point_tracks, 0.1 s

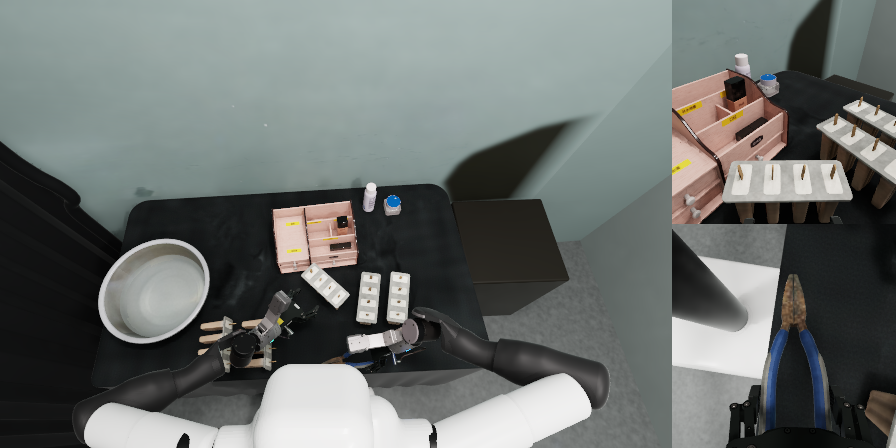R 90 386 1071, -46 50 73, -18 -86 47, 65. L -90 235 1123, 60 -37 71, 74 60 -31, 72. Camera 1227, 0 -47 -88
0: (390.0, 344.6, 0.982)
1: (369.9, 370.1, 1.051)
2: (363.6, 340.3, 1.091)
10: (279.0, 321.9, 1.038)
11: (317.5, 310.0, 1.108)
12: (296.3, 290.3, 1.137)

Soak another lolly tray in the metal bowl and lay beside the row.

0: (389.9, 344.6, 0.982)
1: (369.4, 368.1, 1.053)
2: (364.0, 342.1, 1.088)
10: (282.5, 320.6, 1.059)
11: (320.1, 309.1, 1.128)
12: (299.1, 289.6, 1.158)
